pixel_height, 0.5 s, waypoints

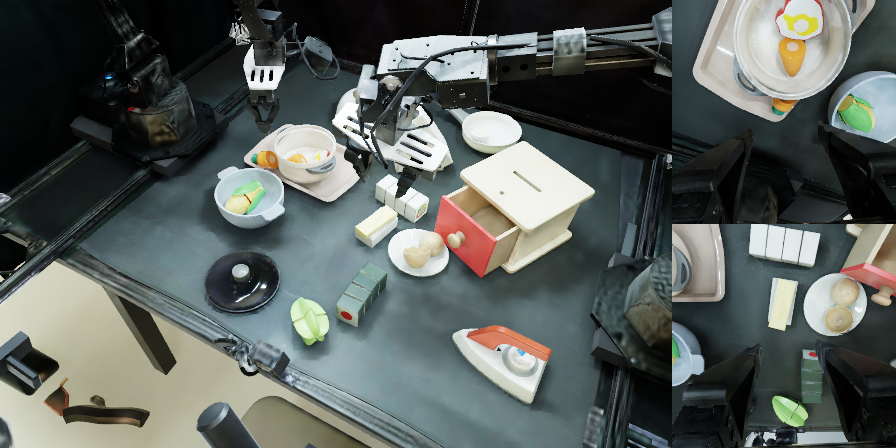R 67 486 513, 4 97 24, 84 10 -54, 47. L -128 515 719, 0 100 -1, 6 -1 -100, 61. Camera 631, 0 75 67, 100 0 0

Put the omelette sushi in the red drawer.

R350201124518510478502 L254121106502511491496
